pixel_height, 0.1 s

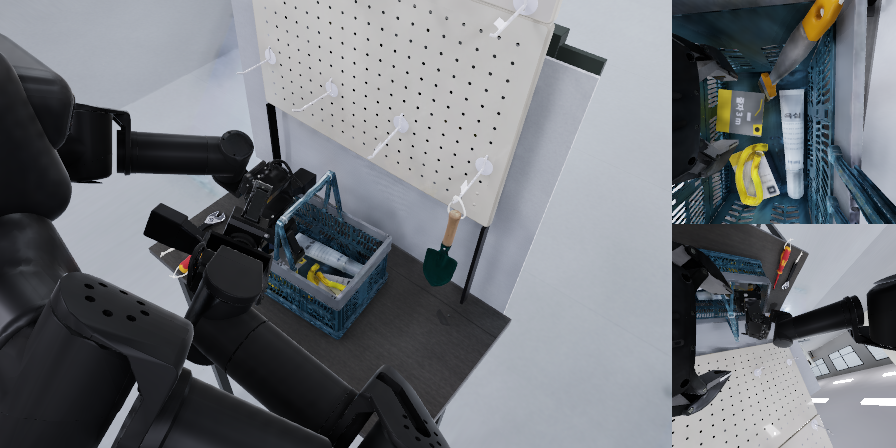R -141 649 606, 2 35 94, 45 -84 31, 106. L -128 936 734, 3 100 -2, 81 -4 -58, 88. Camera 1013, 0 75 66, 100 0 0

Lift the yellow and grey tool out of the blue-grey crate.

R251210364500500500501 L280258070500500500501
